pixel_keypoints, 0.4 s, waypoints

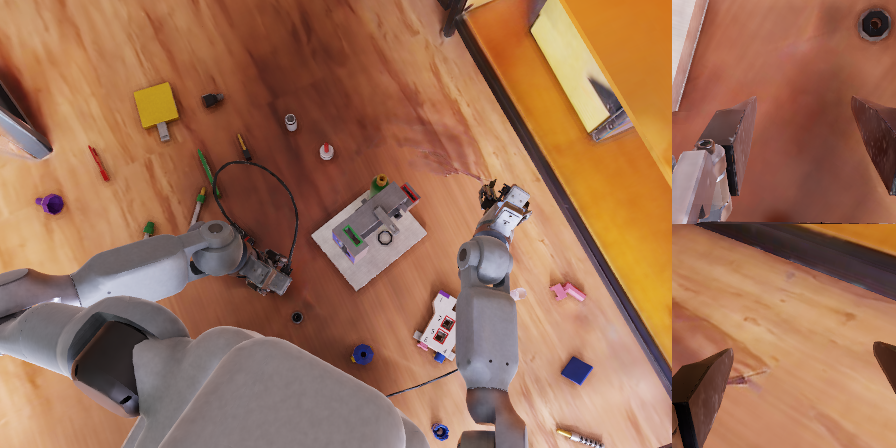R 405 -80 1330, 40 -51 76, 85 51 -10, 77. L -122 128 1318, 33 28 90, -52 85 -7, 51. Camera 1427, 0 -21 -98

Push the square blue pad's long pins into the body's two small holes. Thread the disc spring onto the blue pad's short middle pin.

R662487500655434500689463500 L436596506442630506462600507
